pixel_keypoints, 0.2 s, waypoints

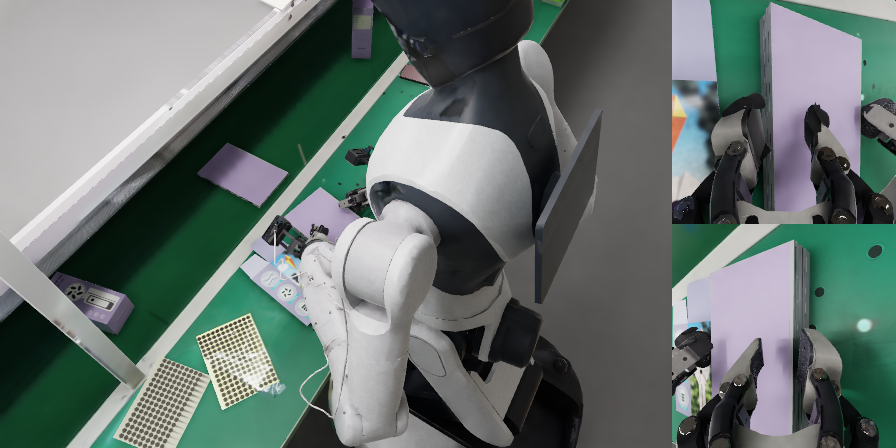R 25 -53 1364, -77 25 59, 56 -19 81, 31. L -65 30 1311, -17 -28 95, 56 -82 -14, 32. Camera 1148, 0 -56 -83

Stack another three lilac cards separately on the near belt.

R545451496504473498513469494 L482537499481504499471526499
